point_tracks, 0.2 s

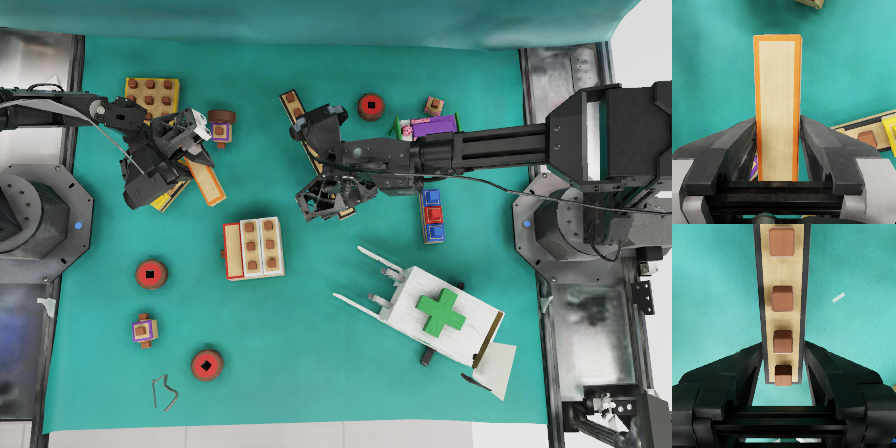R 9 -41 801, -4 18 98, 90 -43 12, 31. L -232 -96 777, 43 28 86, -82 52 24, 30. Camera 826, 5 -18 -98
0: (345.1, 182.4, 0.683)
1: (328.0, 207.1, 0.798)
2: (353.8, 194.9, 0.804)
10: (144.0, 136.2, 0.674)
11: (189.1, 175.6, 0.783)
12: (210.9, 159.6, 0.770)

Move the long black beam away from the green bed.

0: (330.1, 185.8, 0.682)
1: (321.6, 206.6, 0.798)
2: (331.5, 201.3, 0.801)
10: (144.0, 136.2, 0.674)
11: (195.5, 170.8, 0.779)
12: (204.3, 164.4, 0.774)
